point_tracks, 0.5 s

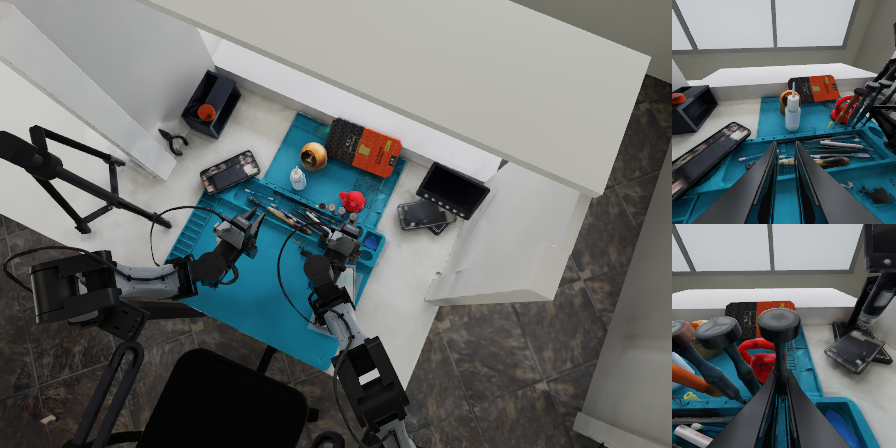R 40 -8 1051, 41 -84 36, 91 41 -7, 10. L -186 -22 1017, 53 -77 36, 84 53 -11, 20. Camera 1098, 0 -20 -98
0: (332.1, 263.7, 1.007)
1: (346.9, 218.1, 1.052)
2: (358.0, 223.1, 1.050)
10: (225.2, 255.5, 0.974)
11: (263.8, 219.2, 1.015)
12: (249.7, 210.2, 1.019)

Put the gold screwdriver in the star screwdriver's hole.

0: (331.8, 262.3, 0.979)
1: (348.7, 215.4, 1.019)
2: (356.5, 219.0, 1.018)
10: (225.2, 255.4, 0.974)
11: (263.6, 219.0, 1.015)
12: (250.0, 210.3, 1.019)
